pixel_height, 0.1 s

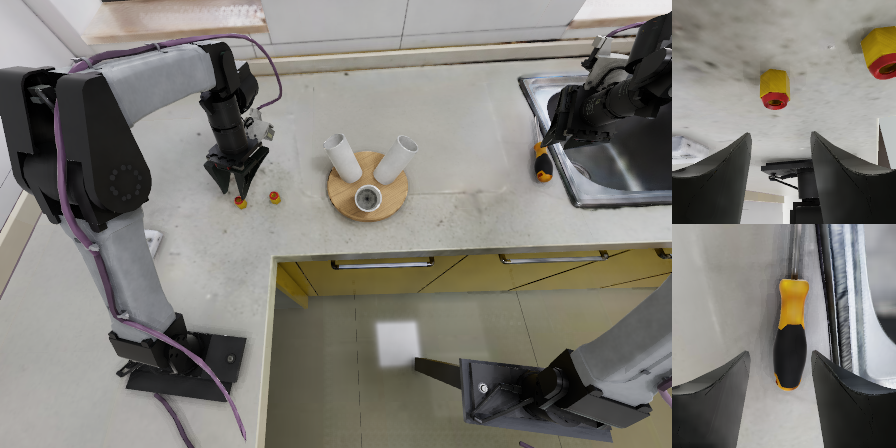R 457 478 399, 7 87 48, 99 1 -16, 45. L -245 493 308, -8 97 -25, 93 -1 -36, 44. Camera 555, -4 91 41, 100 5 0

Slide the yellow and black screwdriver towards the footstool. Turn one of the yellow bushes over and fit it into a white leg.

R558137076503503499499 L237187062502500500499
